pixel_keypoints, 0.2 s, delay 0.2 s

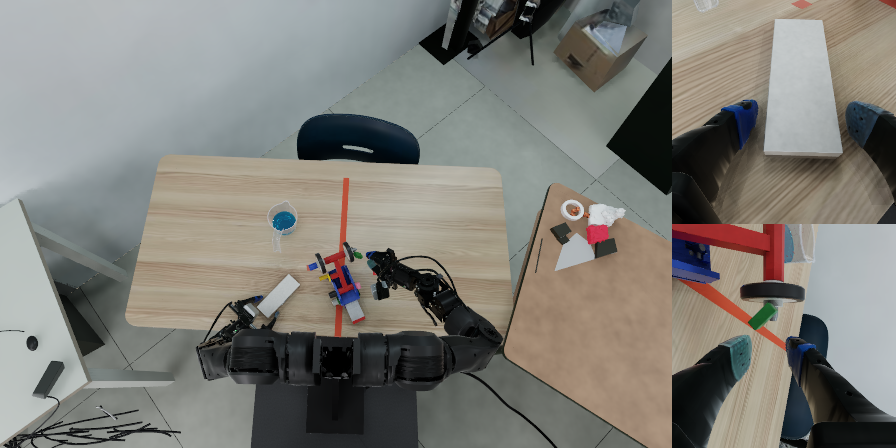R 98 101 1222, -75 -35 56, -17 -71 -68, 24. L -208 253 1302, 62 -50 60, 74 63 -24, 64. Camera 1324, -1 -35 -94

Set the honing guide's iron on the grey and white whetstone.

R569578500535562503533544498 L399667492439644493418613495
